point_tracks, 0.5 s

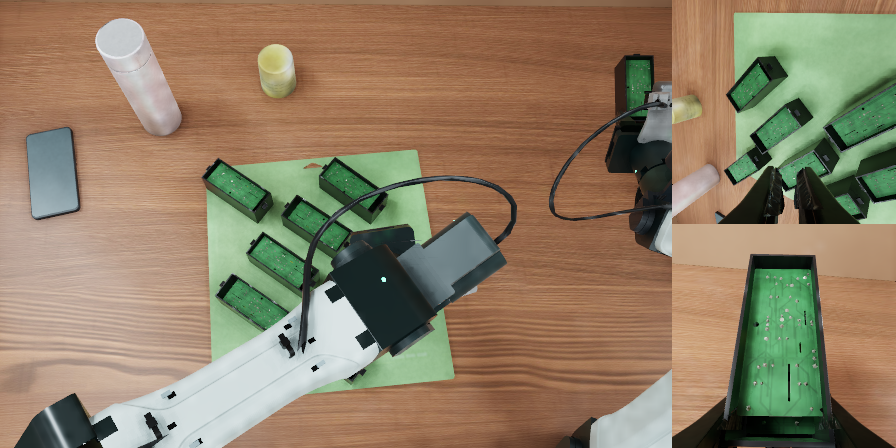R 440 -155 879, 11 -69 72, 99 3 -12, 40. L 53 41 695, 0 -17 98, 15 97 17, 5. Camera 863, 1 -35 -94
0: (658.4, 169.7, 0.793)
1: (614.1, 118.6, 0.882)
2: (657.0, 118.8, 0.875)
10: (390.7, 288.5, 0.576)
11: (382.7, 269.8, 0.697)
12: (379.8, 249.2, 0.692)

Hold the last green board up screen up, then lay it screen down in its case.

0: (647.6, 167.5, 0.745)
1: (600.7, 98.9, 0.811)
2: (639.8, 89.7, 0.799)
10: (387.7, 295.6, 0.562)
11: (393.2, 258.6, 0.679)
12: (382.4, 241.5, 0.673)
